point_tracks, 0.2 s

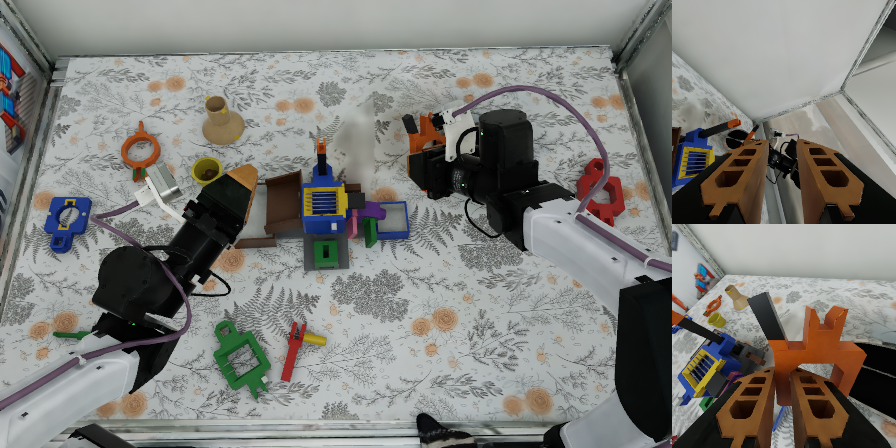R 129 -102 832, -55 -33 77, 83 -33 45, 12. L -108 -58 661, 56 -81 18, 15 -11 -98, 24. Camera 845, -1 -42 -91
0: (475.5, 178.7, 0.739)
1: (410.2, 161.7, 0.825)
2: (425.7, 156.0, 0.839)
10: (190.0, 256.3, 0.640)
11: (248.8, 174.0, 0.639)
12: (249.3, 181.1, 0.683)

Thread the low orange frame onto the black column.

0: (474.5, 171.7, 0.735)
1: (410.9, 149.0, 0.817)
2: (420.5, 145.1, 0.826)
10: (190.1, 256.3, 0.640)
11: (248.8, 173.9, 0.639)
12: (249.3, 181.1, 0.683)
